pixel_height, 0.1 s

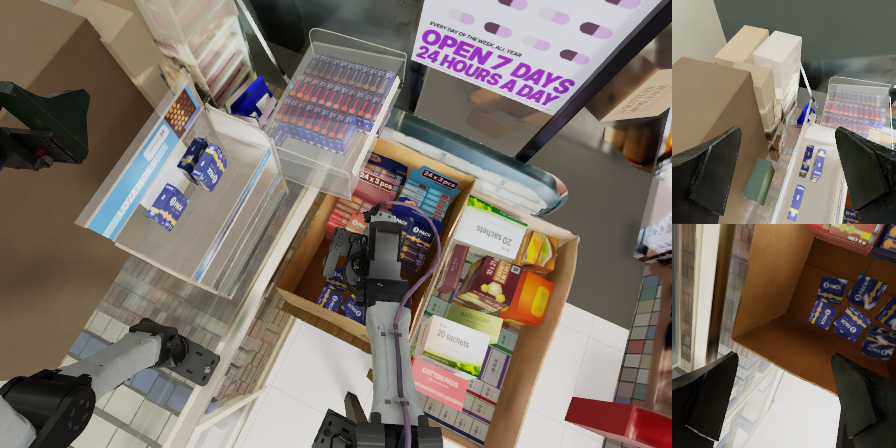R 21 831 174, -28 80 52, 91 39 -11, 87. L -322 353 259, 10 8 99, 100 0 -10, 87. Camera 1228, 0 95 30, 100 0 0

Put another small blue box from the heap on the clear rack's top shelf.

R351271348483516498501 L035093875500500500500
